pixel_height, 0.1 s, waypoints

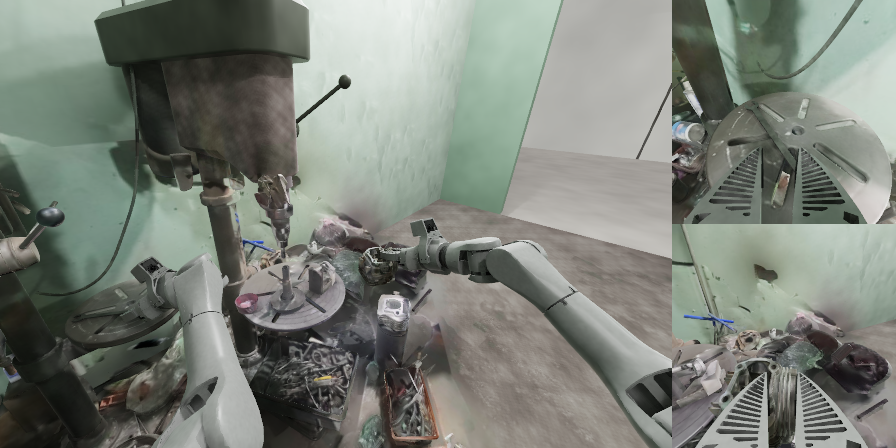R 173 439 738, -39 45 80, 90 2 42, 35. L -539 528 572, -78 56 28, 33 -1 94, 44. Base. Camera 546, 1 42 91, 100 -1 0

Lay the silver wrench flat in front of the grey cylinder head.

R389253106500499500465 L134312017500499500499 B500500500
